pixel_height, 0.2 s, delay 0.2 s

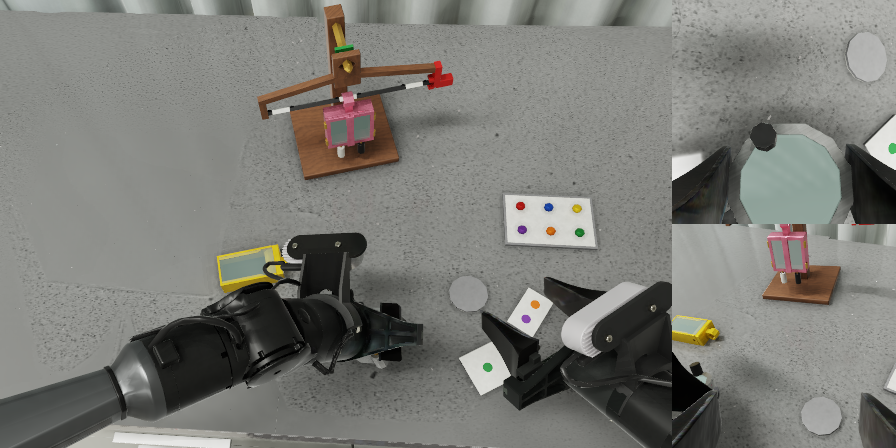R 154 560 201, -52 43 74, 85 15 51, 70. L 8 644 215, 40 87 29, 92 -36 -18, 58. Camera 715, -4 88 47, 100 4 0

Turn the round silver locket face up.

R535313155498494517501 L379328034532505533459
